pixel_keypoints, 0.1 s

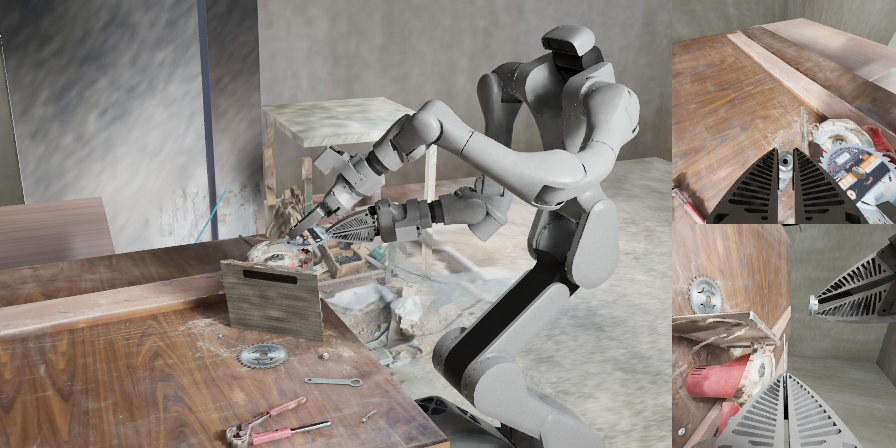R -11 21 1827, -98 19 3, -19 -90 -40, 1. L -91 17 1705, -71 59 38, 22 -33 92, 19. Base. Camera 903, 0 -94 -34

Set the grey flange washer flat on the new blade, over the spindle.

R543506501495524500495516502 L498463500461508497458514503 B500500500
